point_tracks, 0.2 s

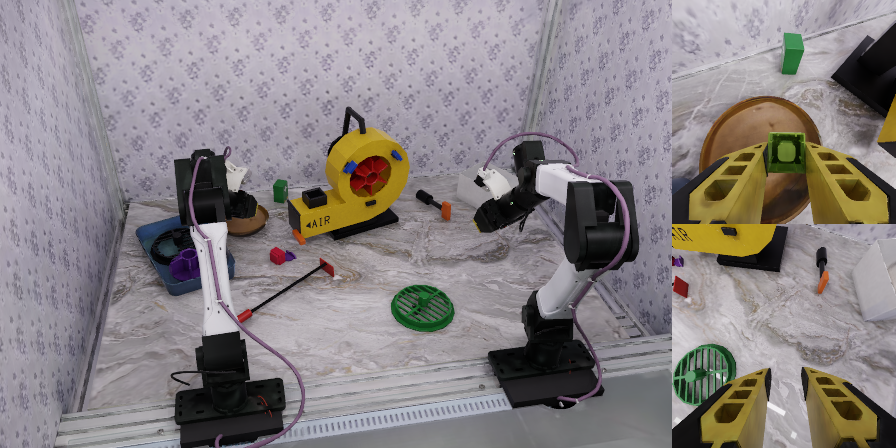R 337 -3 1361, -36 36 86, 81 -34 48, 29. L -232 -36 1552, 39 20 90, 91 10 -41, 31. Camera 941, 0 -81 -58
0: (518.2, 201.8, 1.258)
1: (477.8, 226.3, 1.349)
2: (492.6, 219.0, 1.372)
10: (220.0, 198.9, 1.444)
11: (254.5, 210.8, 1.541)
12: (237.8, 209.0, 1.562)

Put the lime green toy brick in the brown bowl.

0: (518.2, 201.7, 1.258)
1: (477.8, 226.2, 1.349)
2: (492.5, 219.0, 1.372)
10: (220.4, 206.3, 1.458)
11: (253.6, 217.9, 1.556)
12: (239.3, 216.7, 1.574)
